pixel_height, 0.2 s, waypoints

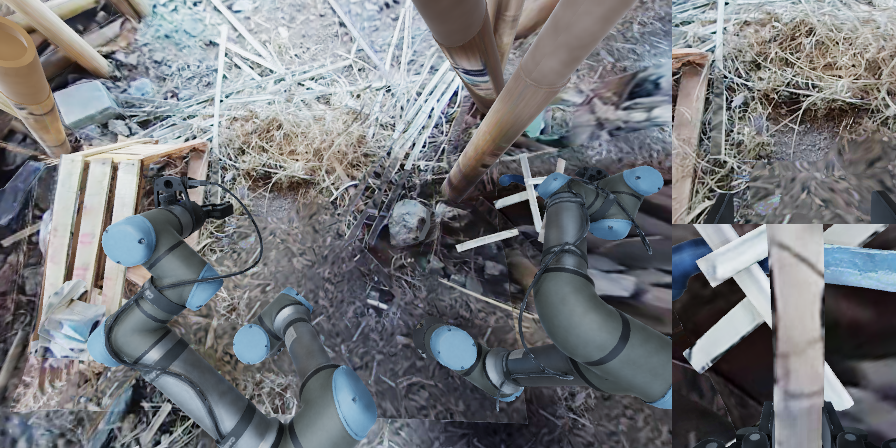R 731 992 305, -4 100 8, 93 7 -36, 32. L -354 699 236, -1 86 51, 100 1 0, 87. Camera 1141, -4 97 25, 100 4 0

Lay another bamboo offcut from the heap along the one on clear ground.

R532214147498534499469
